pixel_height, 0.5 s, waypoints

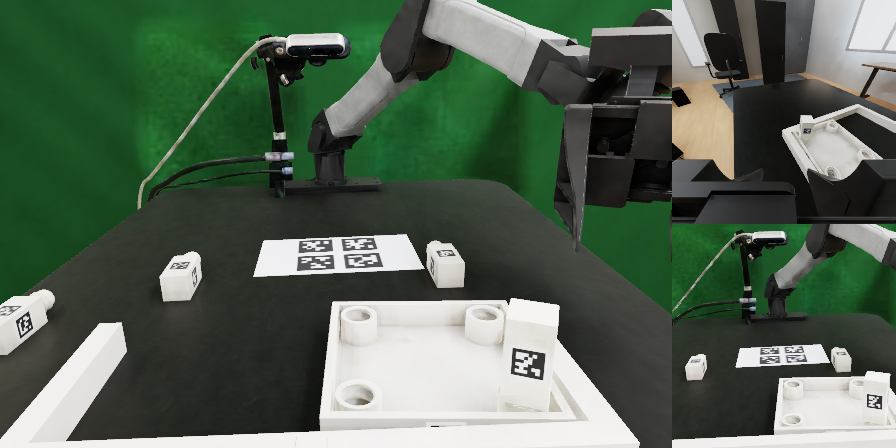R 232 153 385, -41 27 -87, -91 -2 42, 66. Camera 251, -1 31 95, 100 3 0

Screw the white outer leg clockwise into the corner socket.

R624247096500500500501
